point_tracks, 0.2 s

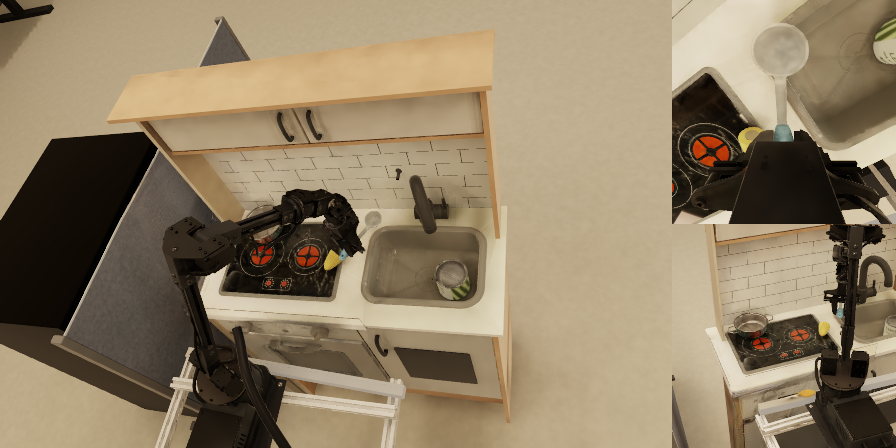R 27 45 1040, 30 54 79, 68 46 -57, 18. Camera 916, -30 -55 -78
0: (330.9, 213.3, 0.946)
1: (342.9, 241.7, 1.051)
2: (356.2, 250.8, 1.029)

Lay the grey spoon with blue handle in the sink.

0: (348.3, 216.9, 0.945)
1: (362.1, 247.0, 1.045)
2: (368.2, 252.7, 1.033)
